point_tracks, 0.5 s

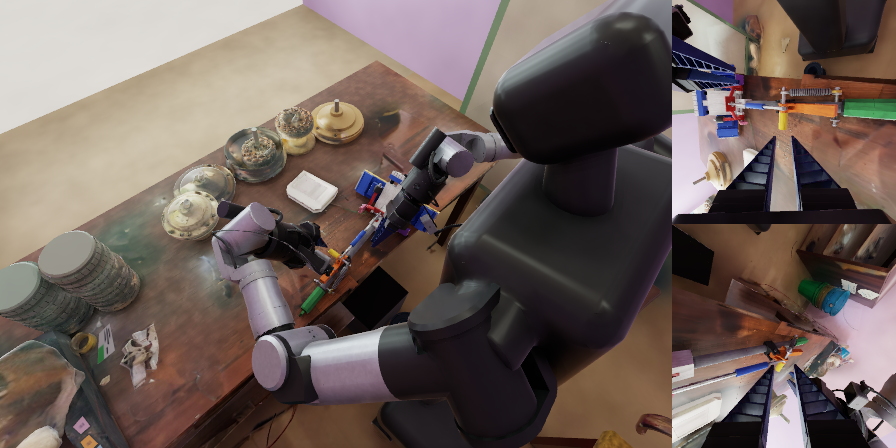R 102 47 911, -51 78 37, -8 38 -92, 30. L -36 70 911, 56 21 80, -49 86 12, 24. Camera 910, 0 -53 -85
0: (401.0, 205.5, 0.867)
1: (374.5, 238.0, 0.934)
2: (375.0, 246.3, 0.888)
10: (292.1, 243.0, 0.815)
11: (318.4, 257.6, 0.914)
12: (326.6, 243.3, 0.908)

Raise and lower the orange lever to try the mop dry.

0: (393.3, 190.8, 0.867)
1: (372.9, 223.2, 0.950)
2: (378.4, 235.9, 0.902)
10: (291.8, 242.8, 0.814)
11: (317.7, 257.7, 0.913)
12: (326.3, 242.9, 0.907)
